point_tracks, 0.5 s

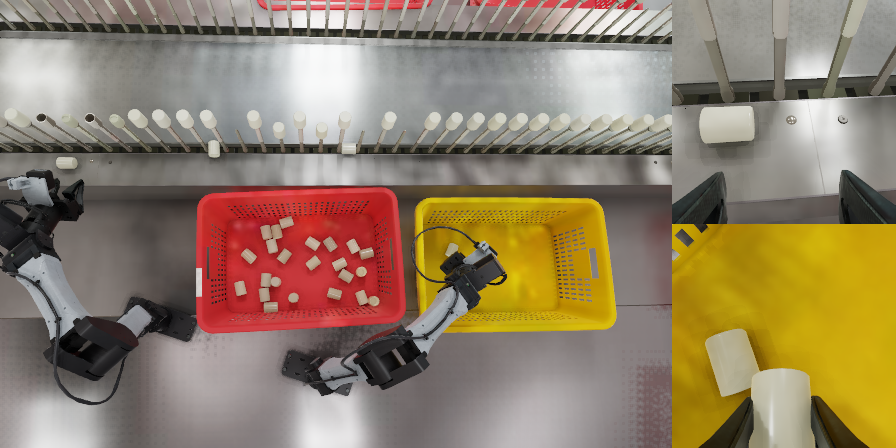R 356 112 1145, 26 -21 94, 73 69 -4, 27. L -646 -95 966, 3 -75 66, 100 5 1, 56. Camera 1081, 6 -17 -98
0: (462.5, 277.4, 1.032)
1: (454.8, 257.4, 1.146)
2: (467.0, 268.8, 1.144)
10: (41.4, 221.7, 0.887)
11: (83.0, 185.2, 0.966)
12: (51.3, 183.5, 0.965)

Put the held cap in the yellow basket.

0: (461.1, 281.0, 1.048)
1: (454.0, 263.6, 1.164)
2: (464.4, 273.5, 1.161)
10: (38.3, 217.0, 0.898)
11: (77.6, 180.5, 0.978)
12: (45.4, 179.9, 0.975)
